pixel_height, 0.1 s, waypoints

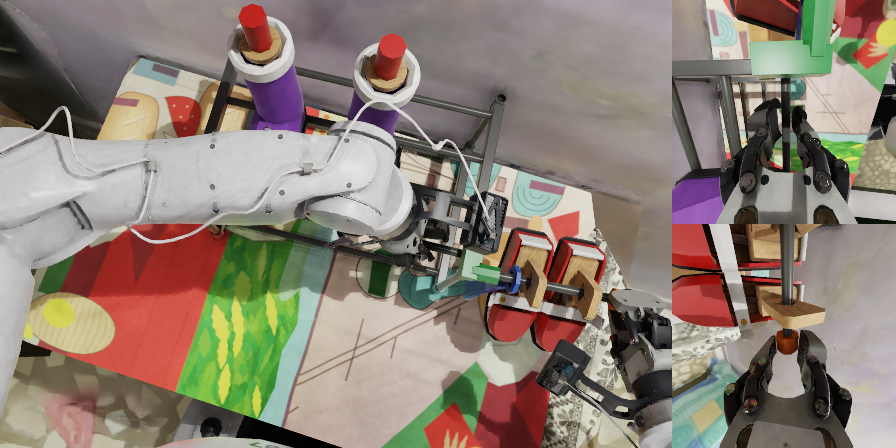R 367 710 58, 1 54 84, 6 -84 53, 30. L 126 749 140, 46 88 -12, -25 0 -97, 14. Camera 960, 0 98 22, 100 0 0

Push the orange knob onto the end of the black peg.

R622302250500500500516 L427245211499500500515
